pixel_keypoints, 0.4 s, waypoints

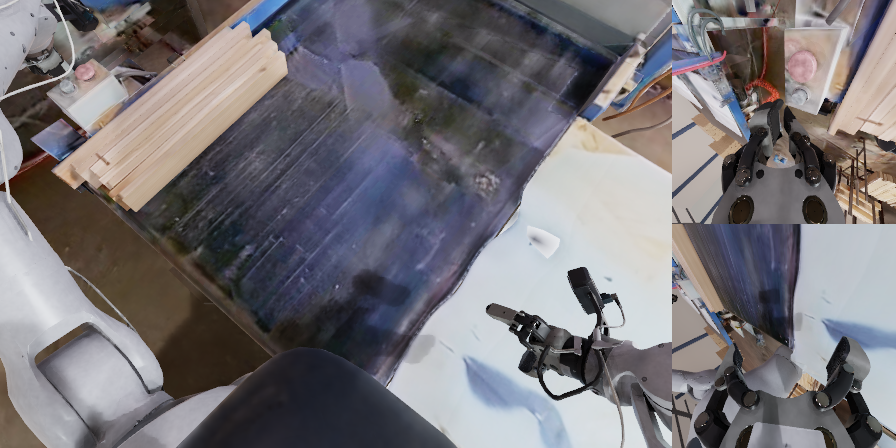R 274 175 671, -49 -7 87, 61 69 40, 121. L -568 -309 823, -39 1 92, 66 70 27, 0. Camera 832, 0 -36 -93

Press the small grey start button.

R740700500647621500685697500 L213256543231293537223283537
